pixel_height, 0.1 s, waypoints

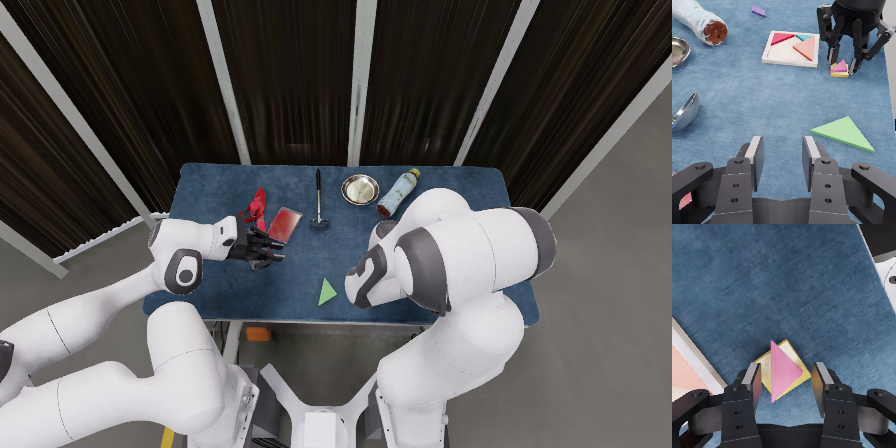R 135 1097 463, 0 100 0, -50 0 -87, 37. L -156 981 519, 80 57 16, 20 0 -98, 28. Camera 1127, 1 85 53, 100 -1 0

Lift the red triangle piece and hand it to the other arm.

R377285042500499500499 L277252146500500500499
